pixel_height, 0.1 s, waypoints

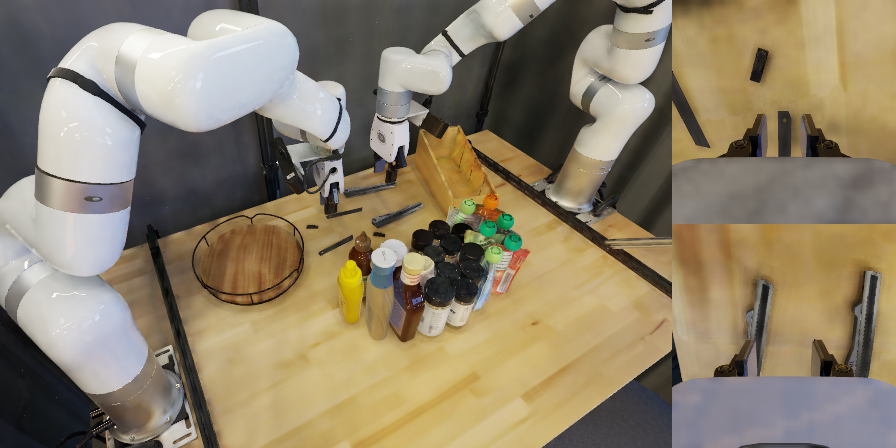R 126 617 823, -2 100 -5, 49 -3 -87, 44. L -20 646 734, 0 100 0, -32 0 95, 28. Camera 690, 0 70 72, 100 0 0

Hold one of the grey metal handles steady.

R385174054504510498499 L328205044500499500499
